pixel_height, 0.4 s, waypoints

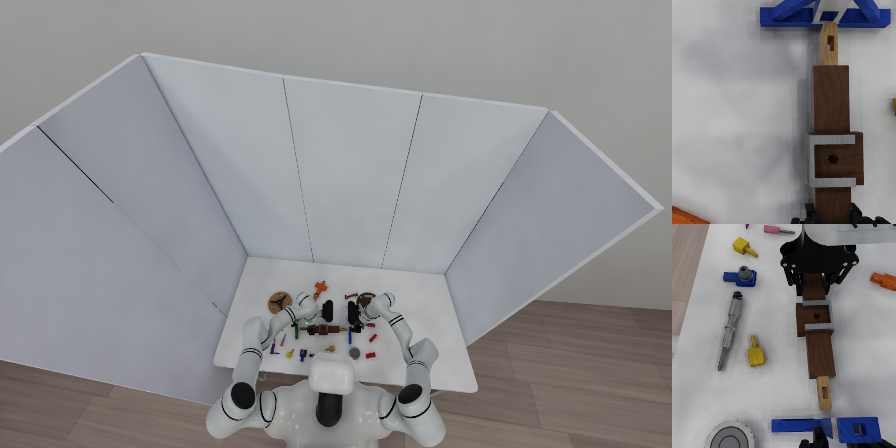R 57 1260 398, -34 94 1, 2 0 100, 24. L -139 1300 400, 0 100 -1, -1 -1 -100, 30. Camera 1334, -1 77 63, 100 2 0

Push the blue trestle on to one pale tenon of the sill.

R353327072500500500476 L313329032500501500470
